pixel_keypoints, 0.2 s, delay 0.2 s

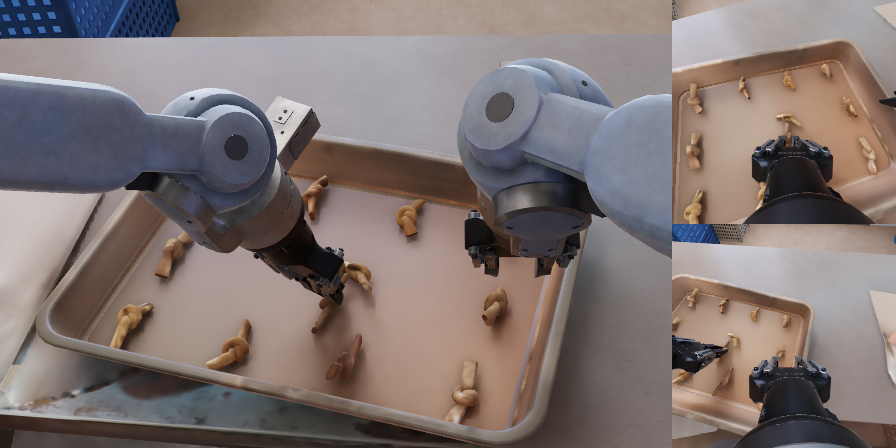R 168 43 815, 15 34 93, 99 -1 -15, 34. L -4 75 916, 31 45 84, 81 33 -48, 16. Camera 705, -11 -72 -69

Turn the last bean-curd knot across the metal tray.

R667492517626566511688557517 L451507484505593487480576485
